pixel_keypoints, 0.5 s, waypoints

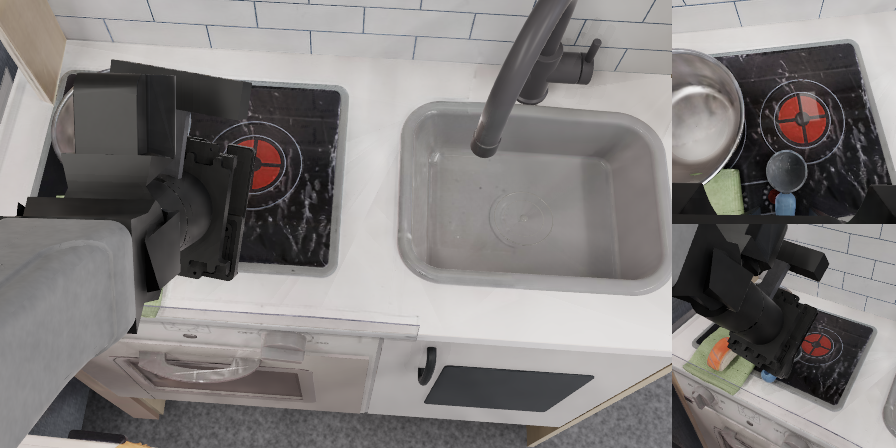R -113 16 635, 12 -17 98, 98 19 -9, 42. Camera 675, 0 -40 -91

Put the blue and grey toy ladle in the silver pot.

R317576499352521497383530502
